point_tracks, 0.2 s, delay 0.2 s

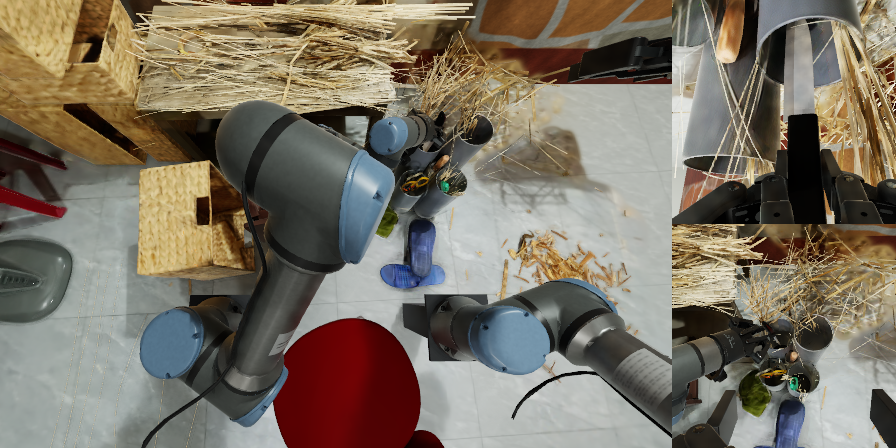R 368 -207 388, -3 -29 96, 100 -2 3, 88. L 295 -287 827, 61 -32 73, -62 -76 19, 24. Camera 1183, 1 -24 -97
0: (718.9, 46.6, 0.273)
1: (564.8, 74.2, 0.387)
2: (640.7, 74.2, 0.389)
10: (420.4, 129.5, 0.740)
11: (431.2, 121.2, 0.831)
12: (441.6, 131.7, 0.823)

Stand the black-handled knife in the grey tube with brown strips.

10: (420.5, 129.3, 0.739)
11: (429.3, 118.9, 0.832)
12: (443.7, 133.5, 0.821)
